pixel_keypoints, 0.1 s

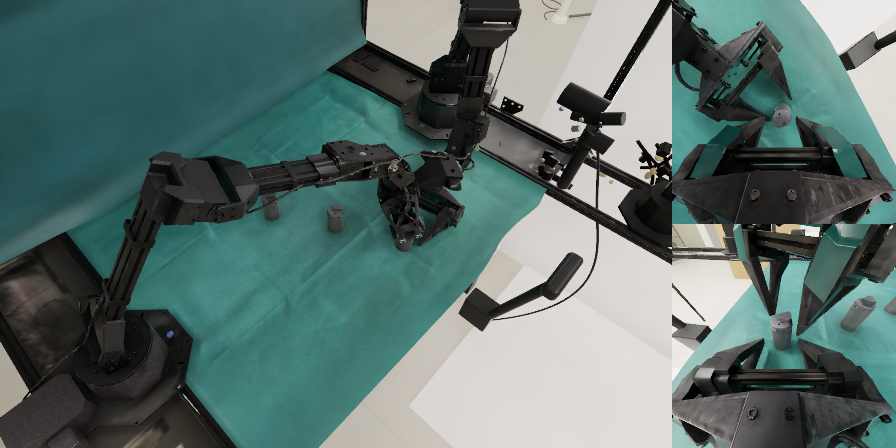R 157 20 924, -55 82 -18, -81 -46 36, 59. L 143 2 880, 30 53 79, 16 79 -60, 53. Camera 775, 0 -60 -80

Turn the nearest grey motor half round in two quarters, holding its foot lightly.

R598453497586534495552505498 L559441493577517492567471495
